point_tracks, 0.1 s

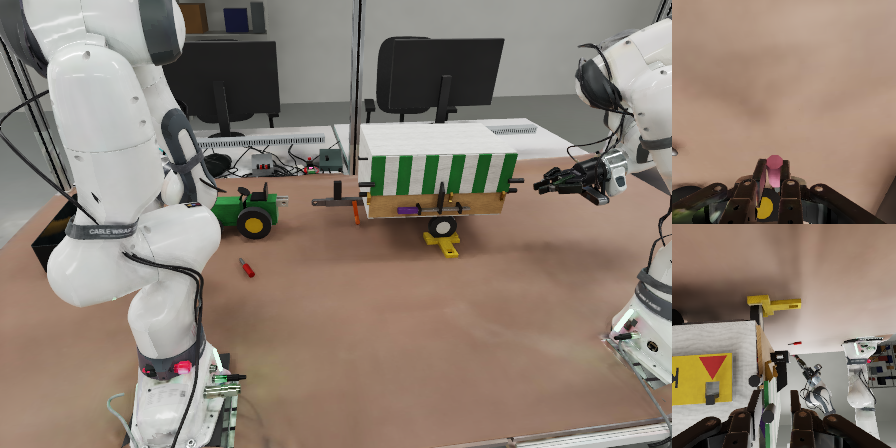R 609 -108 1159, -95 30 9, 8 50 -86, 25. L -431 82 1086, -2 43 90, -100 1 -3, 13. Camera 723, 1 -85 -53
0: (581.4, 175.0, 1.149)
1: (536.8, 184.5, 1.179)
2: (544.9, 190.9, 1.140)
10: (164.8, 236.5, 0.977)
11: (175.0, 253.7, 1.085)
12: (187.0, 253.5, 1.086)

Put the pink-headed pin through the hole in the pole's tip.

0: (581.3, 175.0, 1.149)
1: (536.8, 184.5, 1.179)
2: (544.9, 190.9, 1.140)
10: (164.8, 236.3, 0.972)
11: (177.6, 253.8, 1.080)
12: (184.9, 253.7, 1.080)
